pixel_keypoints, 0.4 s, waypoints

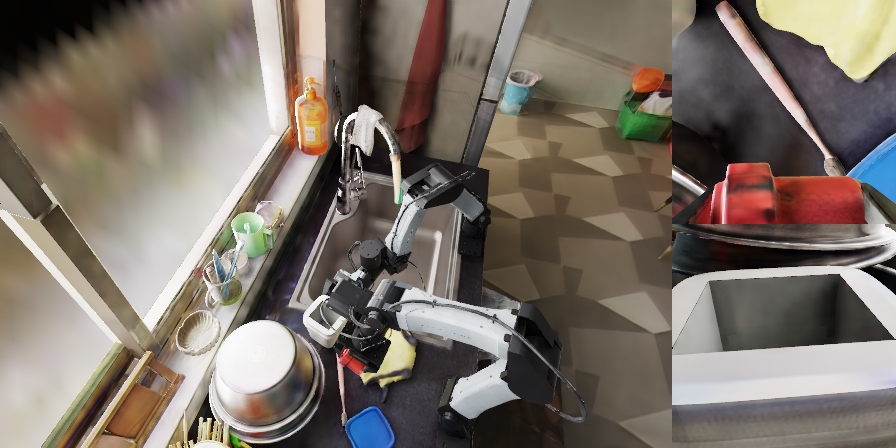R -5 236 1035, -62 66 -42, -78 -46 43, 89. L 40 303 887, -23 69 68, 87 47 -18, 58. Camera 982, 0 -68 -74

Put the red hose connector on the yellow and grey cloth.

R525585500509646508488624492 L531694540521742532509725531
